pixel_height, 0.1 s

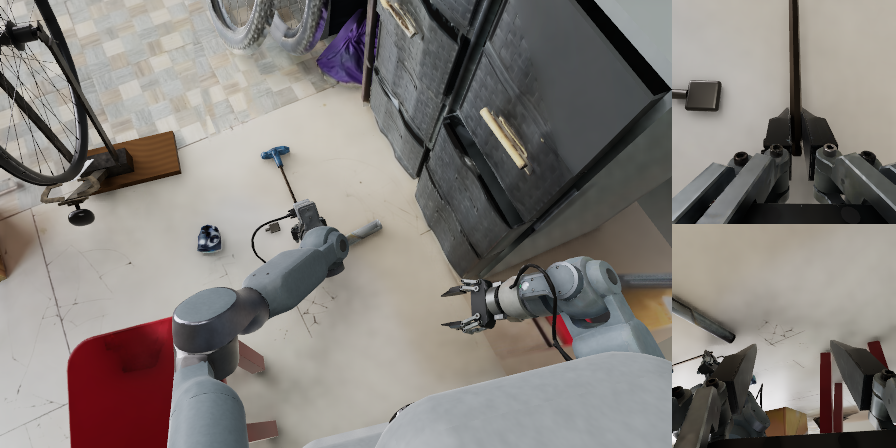R 227 952 195, -54 84 5, -8 1 -100, 59. L -90 1168 482, -22 81 54, 93 0 38, 8. Camera 1194, 0 93 38, 100 0 0

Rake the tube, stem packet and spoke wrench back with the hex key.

R445310242500500500501 L303223021500500500525
